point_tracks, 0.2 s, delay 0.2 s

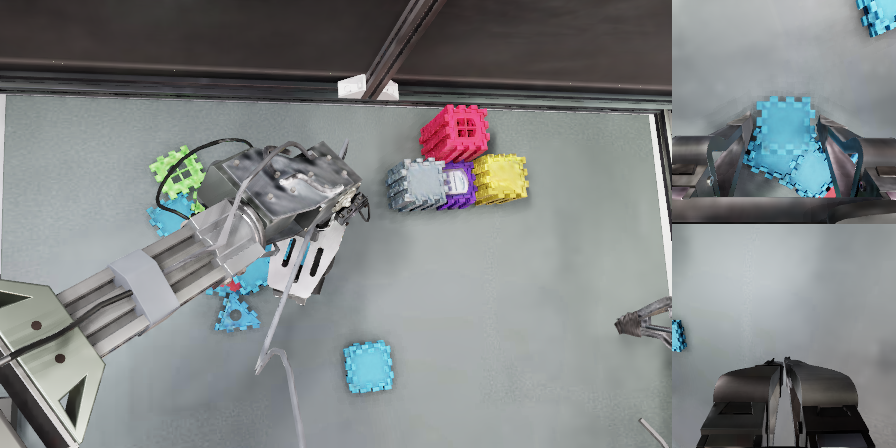R 317 110 676, -60 8 80, 80 4 60, 0. L -36 33 697, -13 34 93, -28 89 -36, 54. Camera 713, 20 -17 -96
0: (750.8, 330.7, 0.581)
1: (621.5, 325.1, 0.670)
2: (631.0, 324.1, 0.682)
10: (314.6, 216.2, 0.585)
11: (294.1, 284.1, 0.684)
12: (314.1, 224.5, 0.711)

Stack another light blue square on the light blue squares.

0: (751.0, 330.6, 0.581)
1: (621.6, 325.0, 0.670)
2: (631.1, 324.0, 0.682)
10: (313.5, 217.0, 0.591)
11: (292.2, 285.3, 0.689)
12: (312.7, 225.6, 0.717)
